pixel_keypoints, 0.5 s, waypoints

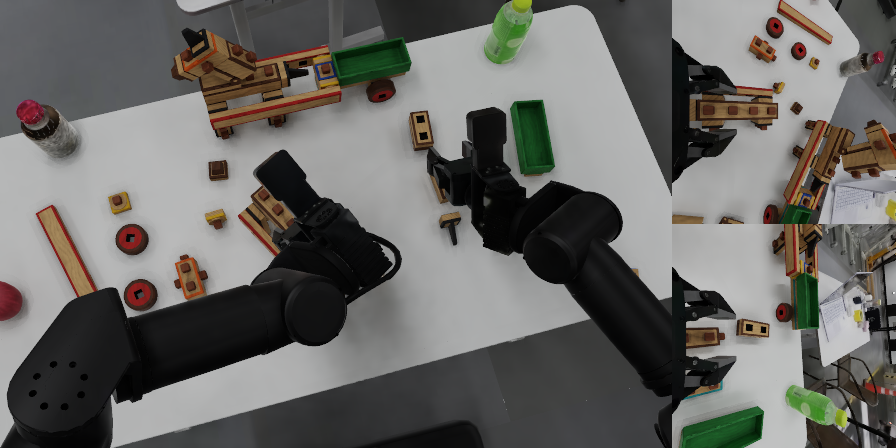R 185 -114 1024, -20 -49 85, 97 -20 11, 49. L -57 -1 919, -35 -13 93, 72 -67 18, 49. Camera 1045, 0 -28 -96

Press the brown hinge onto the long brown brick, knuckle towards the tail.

R611441538571402540614393535 L490520491480478493444528492
